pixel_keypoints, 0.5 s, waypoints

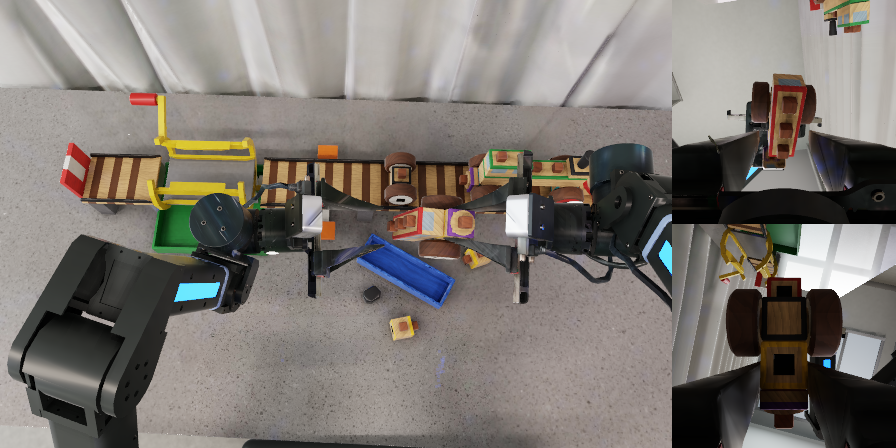R 141 1 588, -94 -3 33, -7 99 -11, 31. L 48 4 622, 100 -3 -6, -2 -98 20, 46. Camera 845, -1 -33 -94

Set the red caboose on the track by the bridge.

R728483477617467486616489479 L433499498526456521529523476
